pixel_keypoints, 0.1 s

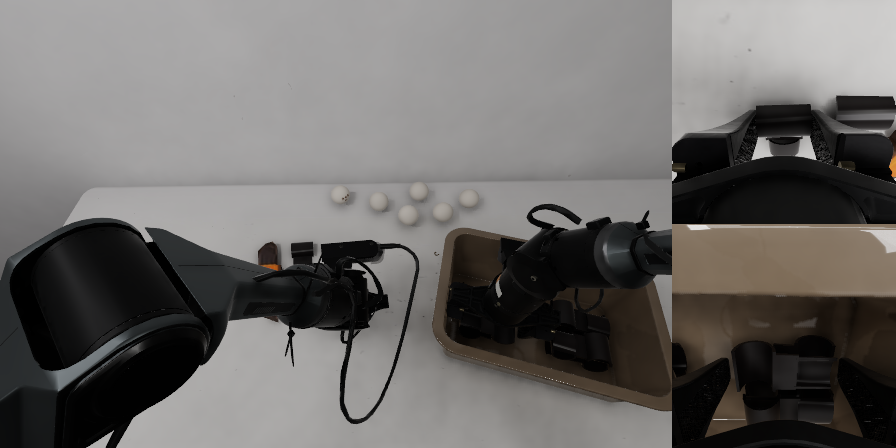R 240 153 595, 6 52 85, -96 -20 19, 94. L 4 138 634, -1 25 97, -100 8 -3, 42. Camera 586, -2 -66 -75

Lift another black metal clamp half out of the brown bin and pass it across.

R680606500689661500618633500 L503624503484632502518627502
